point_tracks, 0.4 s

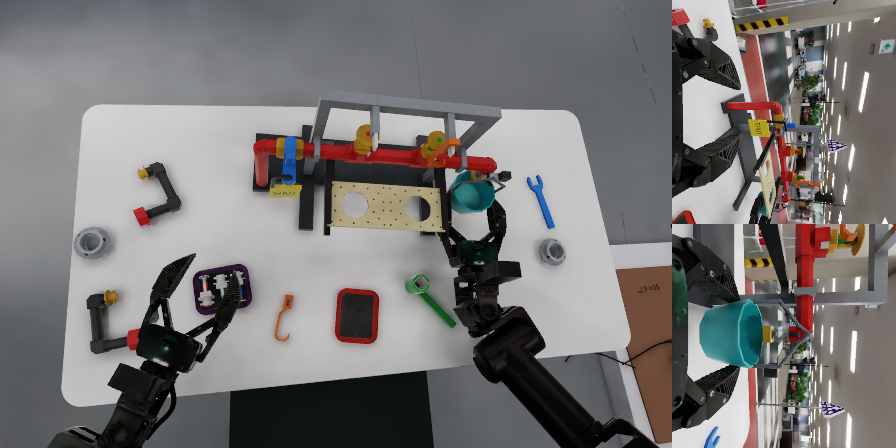R 277 -73 863, 2 -97 25, 99 6 15, 83. L -192 62 653, 34 -85 39, 92 39 6, 65. Camera 850, 16 -25 -95
0: (471.7, 245.3, 0.833)
1: (444.9, 187.4, 0.855)
2: (490.9, 190.9, 0.870)
10: (177.5, 335.5, 0.606)
11: (239.7, 273.2, 0.656)
12: (189.8, 252.5, 0.651)

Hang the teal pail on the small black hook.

0: (469.4, 244.7, 0.844)
1: (448.8, 187.9, 0.868)
2: (483.3, 190.6, 0.880)
10: (177.7, 335.6, 0.606)
11: (240.0, 273.4, 0.656)
12: (189.8, 252.5, 0.651)
